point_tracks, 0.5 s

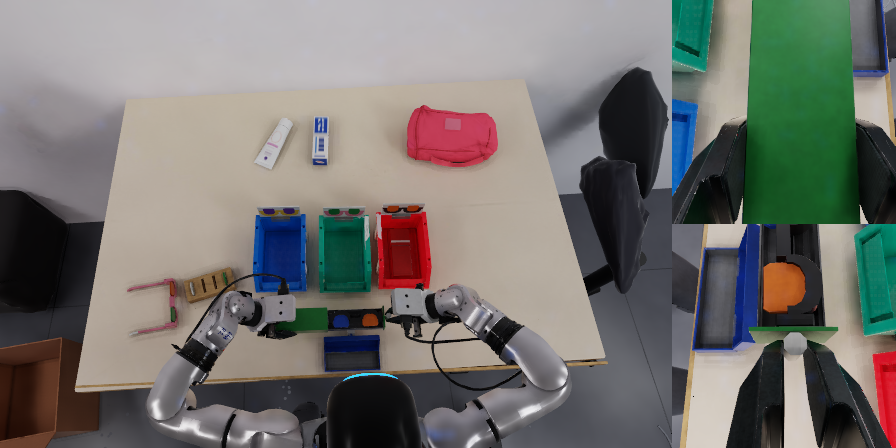R 114 194 932, -72 32 62, -4 -91 42, 11. L -92 206 942, 65 29 70, 3 91 -41, 47. Camera 1035, 0 -41 -91
0: (439.6, 304.8, 0.858)
1: (391.1, 323.8, 0.926)
2: (389.7, 309.2, 0.939)
10: (247.6, 312.8, 0.858)
11: (292.4, 337.5, 0.928)
12: (292.6, 305.8, 0.955)

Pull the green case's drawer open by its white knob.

0: (439.4, 305.3, 0.857)
1: (391.2, 326.9, 0.924)
2: (389.4, 307.0, 0.941)
10: (247.5, 313.5, 0.857)
11: (292.5, 327.6, 0.936)
12: (292.5, 316.6, 0.946)
